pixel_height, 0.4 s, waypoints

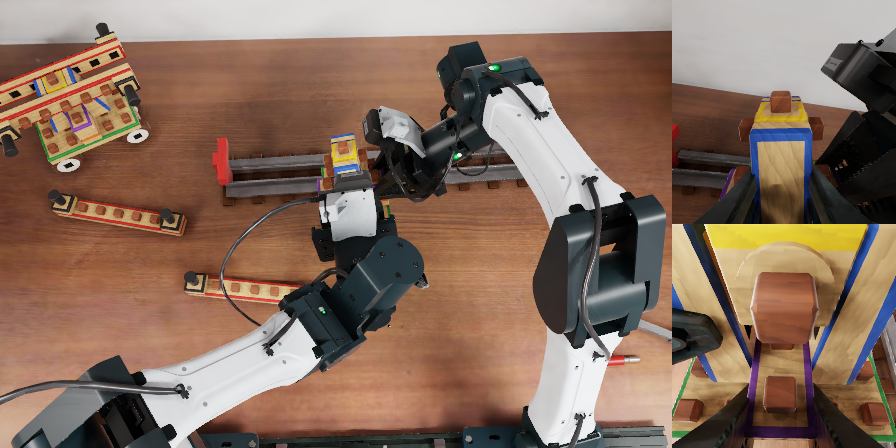R 52 717 331, -77 60 -22, -7 26 96, 31. L 14 669 303, -8 24 97, 98 -13 11, 31. Camera 898, -1 94 35, 100 1 0

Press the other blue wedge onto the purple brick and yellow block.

R375182182501502500470 L353185230498503499527
